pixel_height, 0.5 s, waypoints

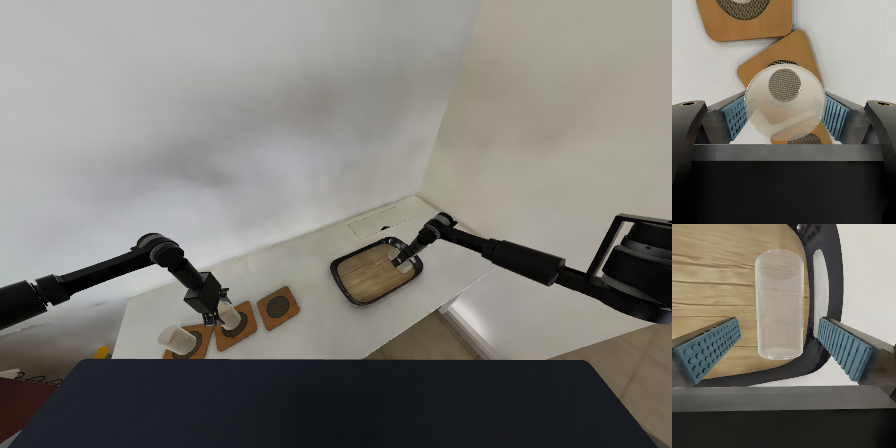R 333 769 570, 9 92 39, 87 -26 43, 83. L -424 730 296, 0 100 0, -9 0 100, 64. Base. Camera 844, 0 68 74, 100 0 0

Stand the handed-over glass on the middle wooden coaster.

R402262037499500499497 L226315100500500500520 B500500500
